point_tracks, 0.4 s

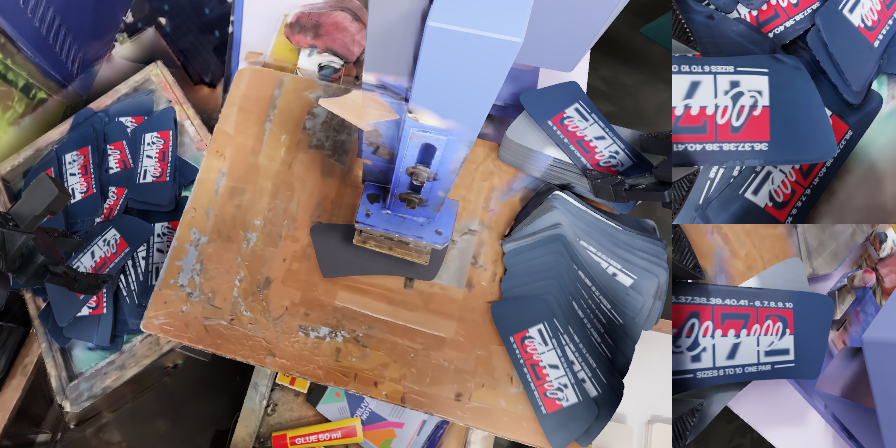R 391 -92 788, -29 -25 93, 86 -50 13, 89. L -412 69 950, 32 18 93, 67 65 -35, 83. Camera 841, 0 -32 -95
0: (683.6, 172.9, 0.677)
1: (579.9, 178.1, 0.781)
2: (640.4, 141.0, 0.795)
10: (39.2, 255.8, 0.838)
11: (112.3, 285.1, 0.932)
12: (80.8, 244.4, 0.969)

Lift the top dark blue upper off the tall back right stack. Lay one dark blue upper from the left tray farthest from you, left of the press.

0: (694.2, 165.2, 0.658)
1: (587.7, 170.4, 0.762)
2: (648.1, 133.5, 0.776)
10: (30.4, 253.2, 0.822)
11: (105.0, 282.6, 0.916)
12: (74.3, 242.4, 0.951)
